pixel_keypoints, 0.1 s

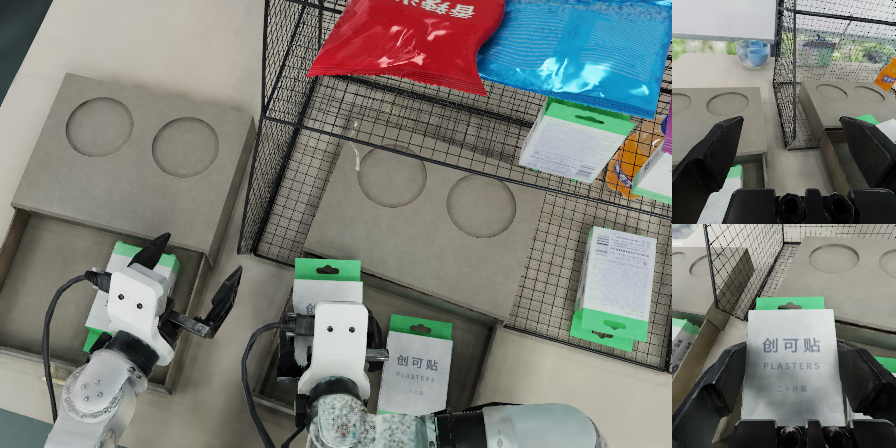R -9 97 858, -6 -59 81, 99 5 10, 72. L -137 35 834, 46 -75 49, 89 38 -26, 81. Camera 934, 0 -35 -94

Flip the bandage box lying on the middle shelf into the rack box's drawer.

R486776515454651527535661513 L293697499400576509308519496
